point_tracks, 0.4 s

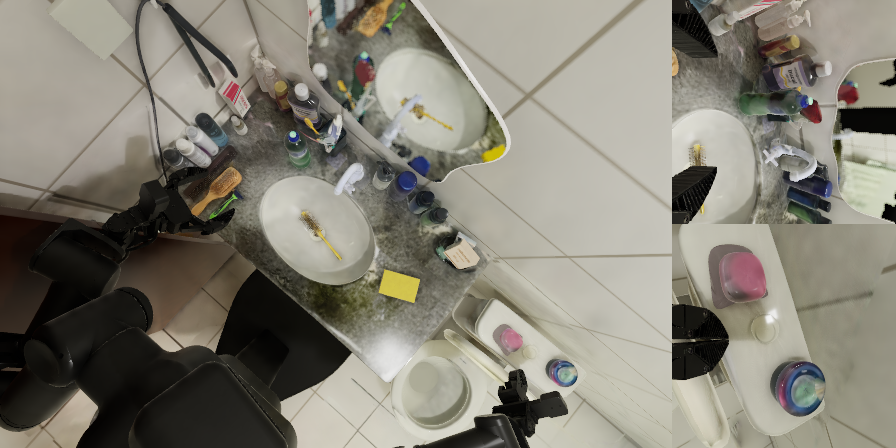R 556 456 1098, 50 -20 84, 50 86 -9, 0. L -265 -80 858, 67 -41 62, 58 81 -9, 105. Camera 1070, -1 -10 -100
0: (515.7, 398.0, 0.997)
1: (517.3, 371.1, 1.099)
2: (520.9, 377.0, 1.097)
10: (176.9, 209.5, 0.783)
11: (239.1, 211.5, 0.853)
12: (210.0, 169.3, 0.864)

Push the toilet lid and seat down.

0: (497.3, 416.8, 1.003)
1: (500.0, 388.6, 1.106)
2: (503.5, 394.5, 1.104)
